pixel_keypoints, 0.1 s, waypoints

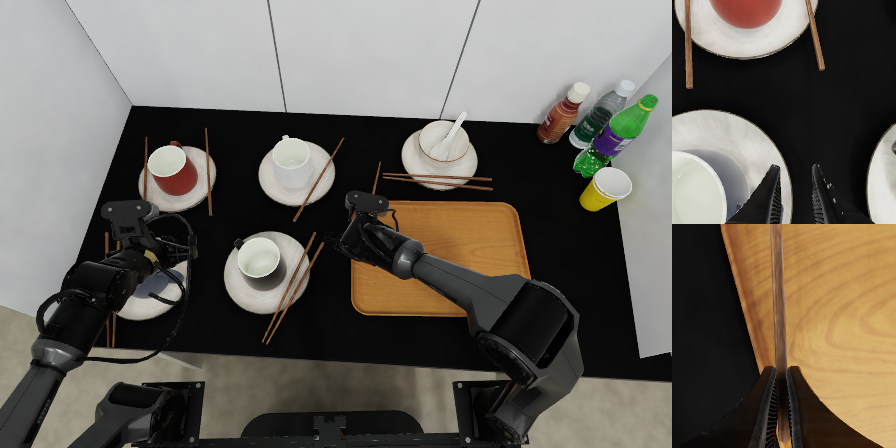R 51 49 837, 4 13 99, 97 22 -7, 5. L -305 40 751, 2 -16 99, 100 -7 -3, 17. Camera 832, 0 -44 -90

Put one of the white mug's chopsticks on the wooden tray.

R543548485534549487543553488 L315518540351506536334508534
